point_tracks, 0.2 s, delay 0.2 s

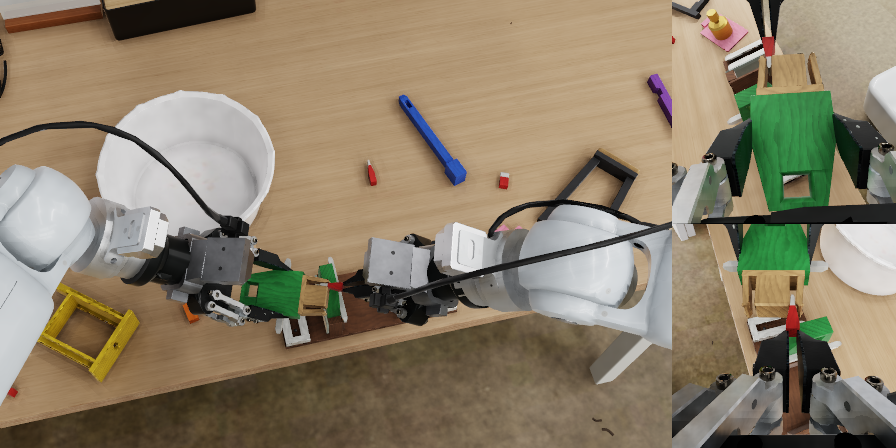R 14 71 930, -66 13 74, 12 -95 28, 7. L -59 78 938, 73 28 62, -12 95 -29, 52. Camera 1010, 0 -45 -89
0: (428.0, 278.2, 0.841)
1: (347.3, 299.2, 0.926)
2: (350.2, 275.5, 0.934)
10: (194.6, 267.3, 0.864)
11: (279.2, 324.4, 0.928)
12: (287.7, 262.6, 0.948)

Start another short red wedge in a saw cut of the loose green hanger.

0: (427.3, 277.3, 0.841)
1: (346.1, 304.6, 0.924)
2: (350.3, 269.9, 0.936)
10: (194.9, 267.3, 0.863)
11: (281.9, 306.5, 0.934)
12: (285.6, 280.0, 0.942)
